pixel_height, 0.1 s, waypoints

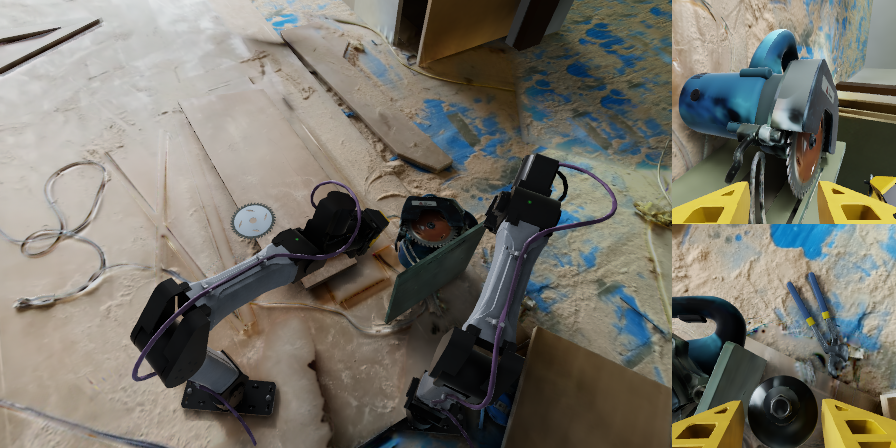R 366 686 462, 32 84 44, 83 -2 -56, 35. L 102 732 486, 71 48 51, 42 -88 23, 30. Camera 956, 1 83 56, 100 -1 0

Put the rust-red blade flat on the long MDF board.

R509226270501499500495 L386235228492506489499
